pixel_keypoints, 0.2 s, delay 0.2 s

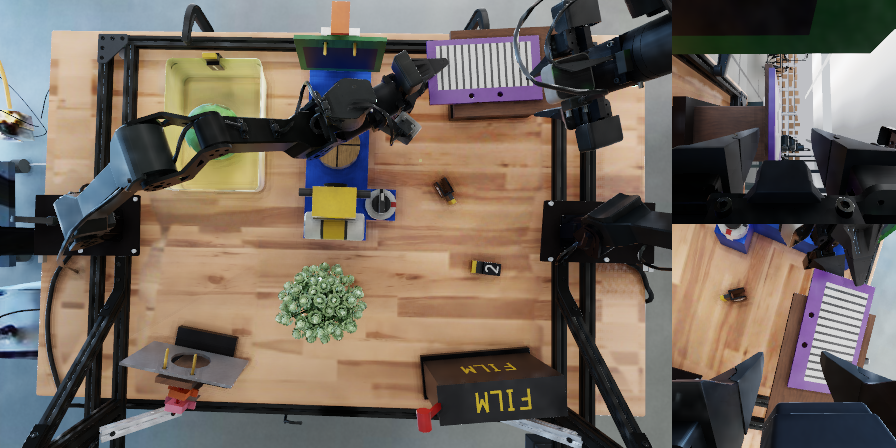R 290 -186 517, -29 -4 96, -27 -95 -12, 48. L 169 -257 611, 87 -49 1, -1 -3 -100, 44. Camera 737, -2 -3 -100

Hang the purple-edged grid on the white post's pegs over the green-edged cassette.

R790256500707342501697268500 L539325511605263520596284502
